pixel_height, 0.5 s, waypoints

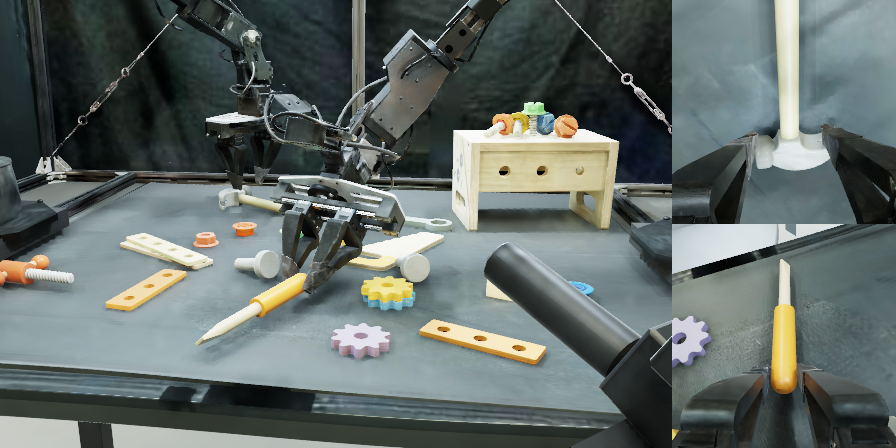R -38 240 636, -43 64 -64, -83 0 55, 19. L -141 224 1042, 0 100 0, -59 0 -81, 42. Camera 270, 0 27 96, 100 0 0

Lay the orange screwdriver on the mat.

R295289019496498502481 L249193025500500500499
